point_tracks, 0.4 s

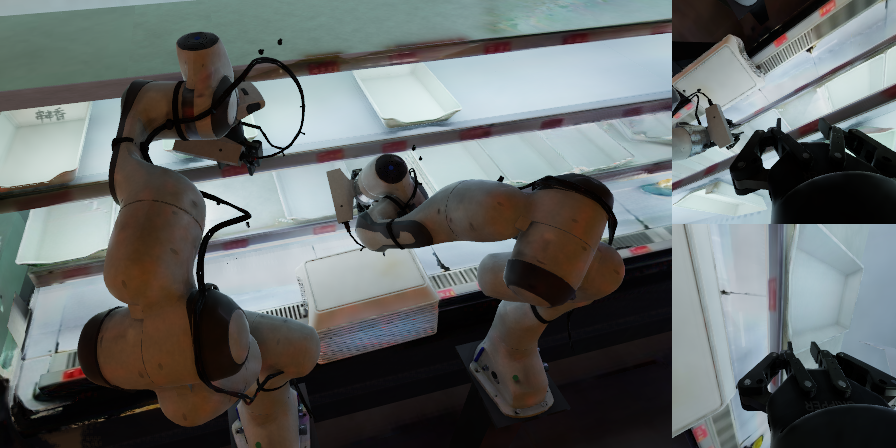R 56 -69 1343, -18 15 97, -22 -97 11, 36. L -225 -127 1076, 2 52 85, -97 -21 15, 69. Camera 1135, 0 -74 -67
0: (366.0, 190.2, 1.227)
1: (357.9, 209.1, 1.340)
2: (353.4, 190.1, 1.346)
10: (225.4, 131.7, 0.974)
11: (218.9, 164.4, 1.083)
12: (255.3, 171.9, 1.070)

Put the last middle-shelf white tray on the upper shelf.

0: (365.2, 192.9, 1.232)
1: (357.8, 213.2, 1.344)
2: (353.3, 194.2, 1.353)
10: (220.0, 141.3, 0.987)
11: (217.7, 183.4, 1.085)
12: (260.1, 176.5, 1.076)
